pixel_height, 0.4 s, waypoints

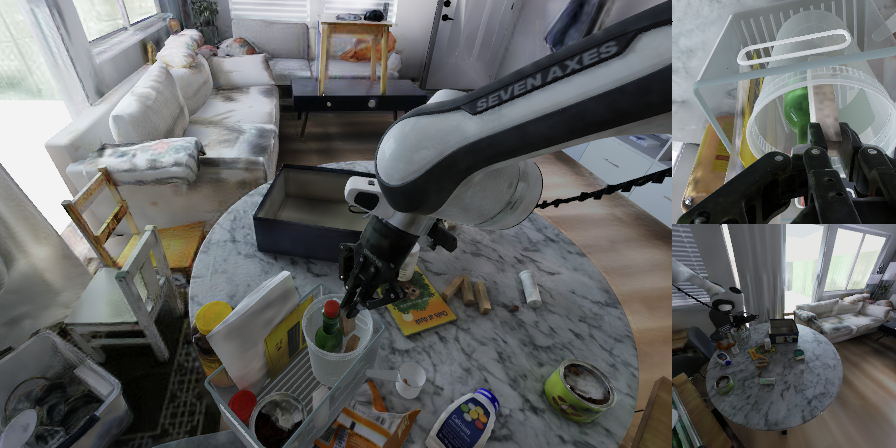R 43 429 319, -35 91 -22, 60 3 -80, 15. Camera 591, 3 63 78, 100 -5 0

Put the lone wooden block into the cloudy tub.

R350312146503501500485
